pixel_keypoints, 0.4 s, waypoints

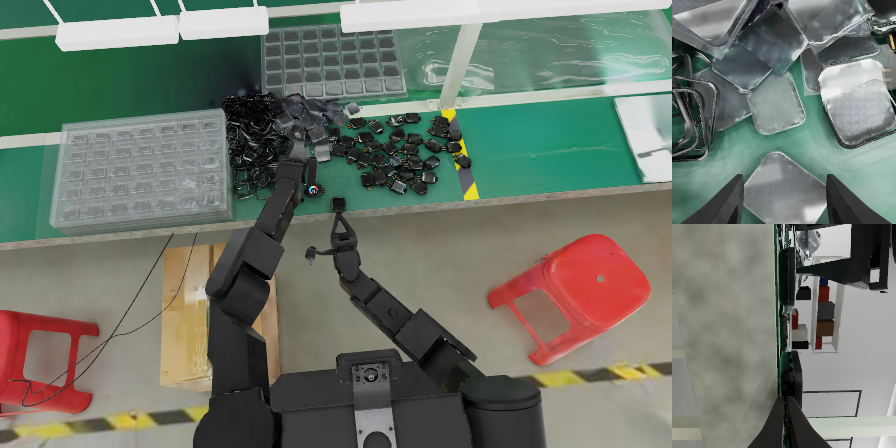R 9 -15 1263, -16 -91 38, 0 -38 -92, 2. L -93 -163 1299, 9 -25 96, 99 12 -6, 44. Camera 1165, -2 -38 -92

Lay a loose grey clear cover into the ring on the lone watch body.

R511554499503493497503490503 L459421498476413499457410498
